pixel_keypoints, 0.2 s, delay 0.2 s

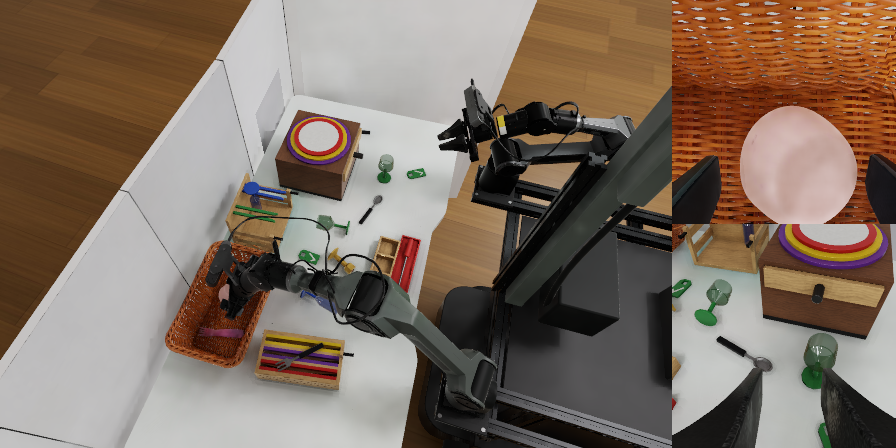R 277 -215 1161, -89 22 41, 3 -86 51, 29. L -259 172 1122, -47 33 82, 28 -82 50, 78. Camera 1107, 0 -52 -85

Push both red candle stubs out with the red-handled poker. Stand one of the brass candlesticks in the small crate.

R635381518594420513589402507 L413578472406567477389624473
